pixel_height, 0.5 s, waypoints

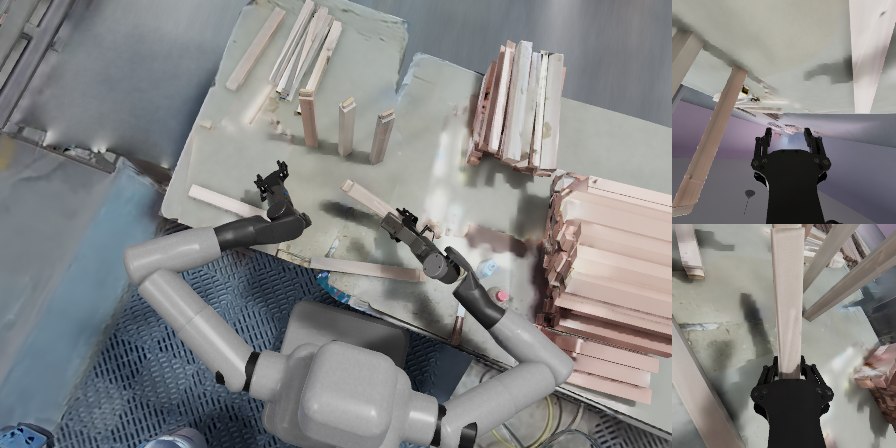R 170 1344 317, -34 66 67, 60 -39 70, 36. L -182 1296 439, -26 67 69, -82 22 -52, 61. Camera 1447, 0 98 22, 100 0 0

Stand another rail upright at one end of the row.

R412181174542535537464 L264206085463450478501
